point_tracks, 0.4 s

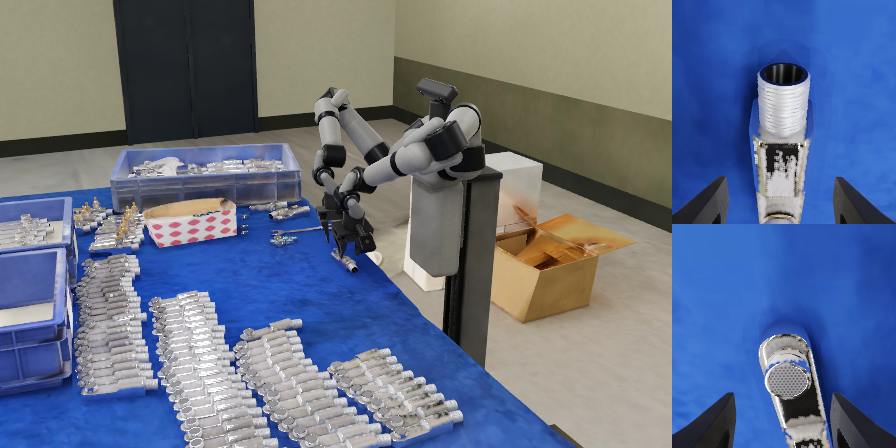R -1 40 1984, 3 97 26, 99 -8 15, 42. L 36 80 1907, -10 83 55, -92 14 -38, 46. Camera 780, 0 -94 -34
0: (334.1, 197.4, 1.954)
1: (325.0, 238.9, 1.980)
2: (346.1, 237.2, 1.989)
10: (353.9, 216.6, 1.841)
11: (338.1, 254.7, 1.895)
12: (359.7, 251.0, 1.919)

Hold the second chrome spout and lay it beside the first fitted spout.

0: (334.4, 199.4, 1.953)
1: (327.0, 241.0, 1.978)
2: (345.2, 238.9, 1.991)
10: (354.5, 222.3, 1.839)
11: (338.0, 259.4, 1.896)
12: (359.7, 255.6, 1.921)
